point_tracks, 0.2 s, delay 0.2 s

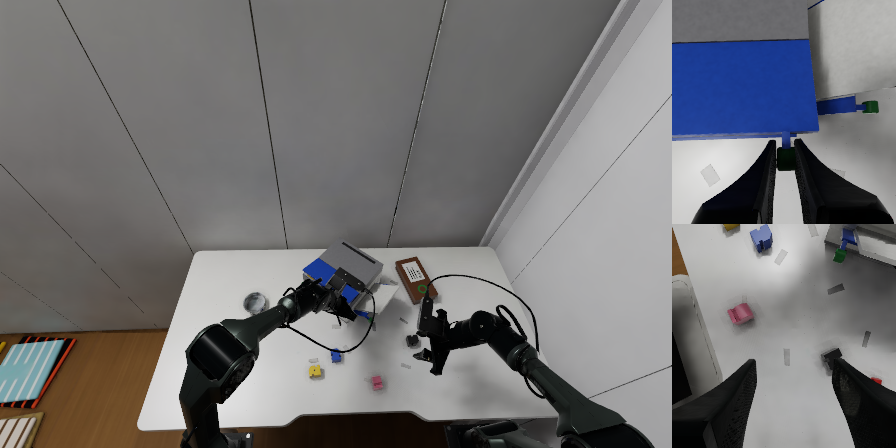R 223 322 815, -46 48 75, 31 -71 64, 58. L 11 237 920, 29 30 91, 78 47 -40, 13. Camera 985, 2 -67 -74
0: (453.4, 335.9, 0.725)
1: (417.7, 359.4, 0.790)
2: (421.5, 331.4, 0.839)
10: (327.1, 299.7, 0.811)
11: (343.9, 305.8, 0.914)
12: (335.3, 299.5, 0.927)

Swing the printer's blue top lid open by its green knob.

0: (453.4, 335.8, 0.725)
1: (417.7, 359.4, 0.790)
2: (421.5, 331.4, 0.839)
10: (331.7, 285.4, 0.786)
11: (347.2, 292.0, 0.891)
12: (341.1, 287.7, 0.900)
